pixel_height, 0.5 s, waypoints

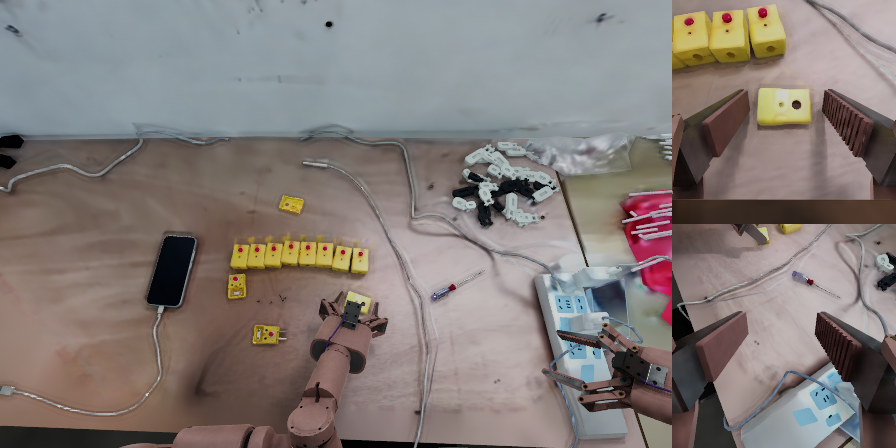R 314 632 49, -55 77 33, 51 -1 86, 58. L 11 765 161, 19 77 61, 95 0 -30, 65. Camera 787, -4 92 40, 100 4 0

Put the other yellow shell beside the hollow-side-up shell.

R558355155500500500501 L358302020500500500474
